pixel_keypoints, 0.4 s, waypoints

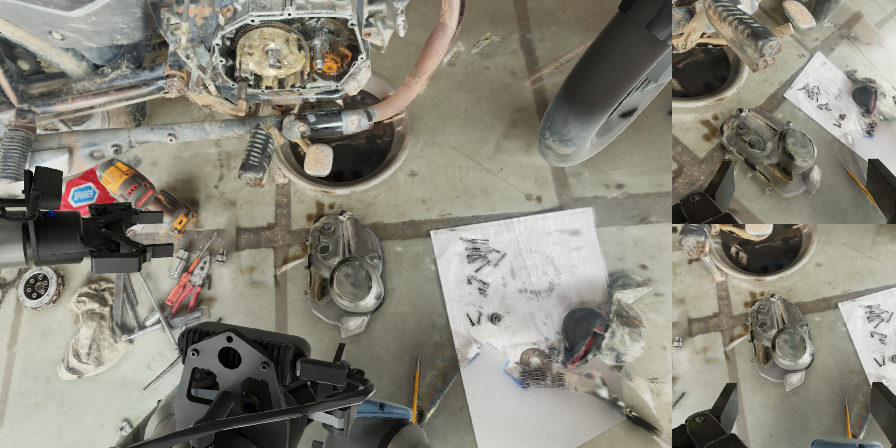R -39 128 418, 19 -21 96, 98 11 -17, 88. L -260 13 609, 85 -4 53, 47 53 -71, 88. Camera 944, -10 -28 -95

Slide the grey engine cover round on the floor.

R467720792447670718521639735 L282563734346594648357534645
